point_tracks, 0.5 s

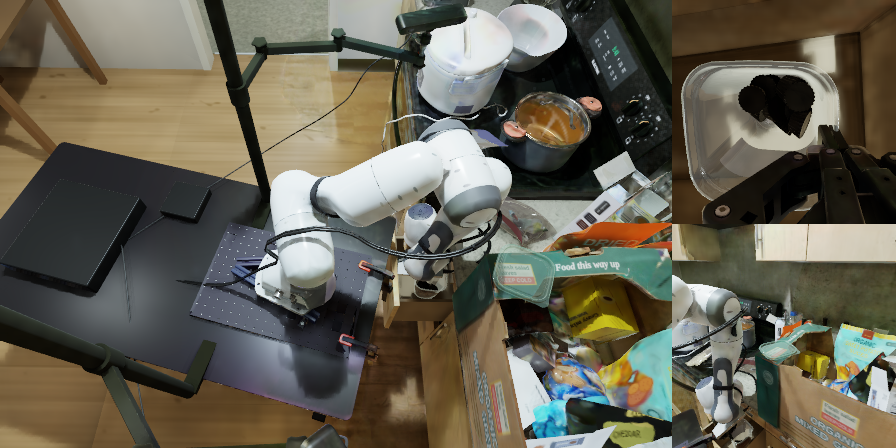R 279 173 1362, 13 61 78, -98 -4 19, 1. Camera 1513, 0 -48 -88
0: (417.4, 254.7, 1.268)
1: (419.4, 273.8, 1.360)
2: (413.1, 273.4, 1.364)

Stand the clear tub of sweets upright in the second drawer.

0: (417.2, 254.8, 1.267)
1: (423.9, 274.3, 1.355)
2: (408.1, 273.3, 1.365)
